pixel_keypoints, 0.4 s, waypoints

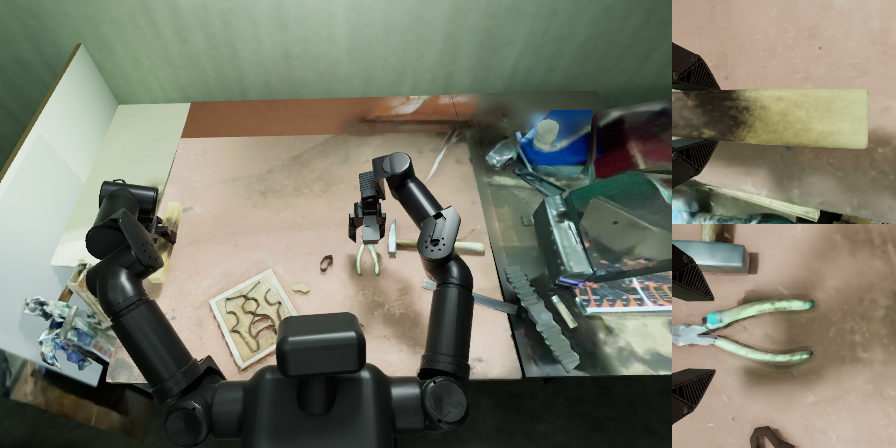R 96 45 1275, 2 55 83, -100 2 1, 61. L -544 52 1269, 2 32 95, -100 2 1, 40. Camera 1155, -2 -55 -83

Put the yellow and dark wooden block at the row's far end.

R531490500543521500515521500 L316512513330529511336528512
